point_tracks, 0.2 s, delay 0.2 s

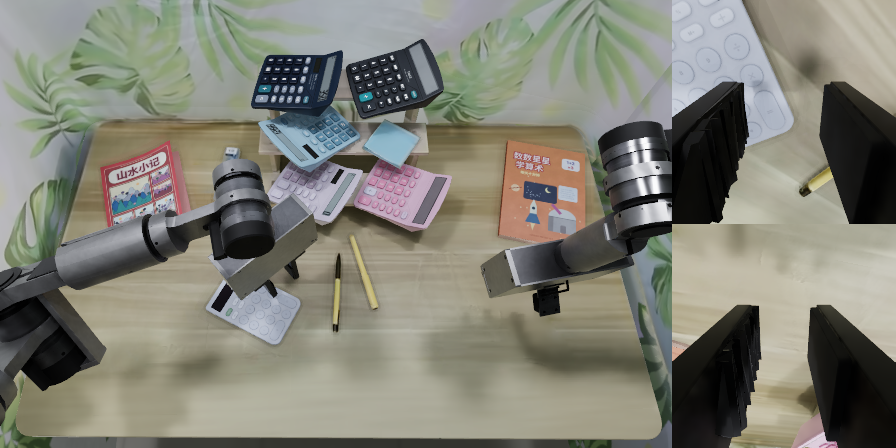R 255 86 686, -5 30 95, -98 17 -10, 24. L -90 88 762, 5 46 89, 75 -60 27, 35. Camera 779, 1 -46 -89
0: (551.9, 265.3, 0.571)
1: (526.3, 280.8, 0.688)
2: (497.8, 286.2, 0.683)
10: (266.9, 247.7, 0.656)
11: (293.5, 267.8, 0.770)
12: (266.6, 289.4, 0.755)

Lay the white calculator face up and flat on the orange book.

0: (551.7, 265.3, 0.571)
1: (526.4, 280.7, 0.688)
2: (497.3, 286.1, 0.683)
10: (186.0, 230.9, 0.661)
11: (224.5, 252.0, 0.776)
12: (201.0, 281.7, 0.753)
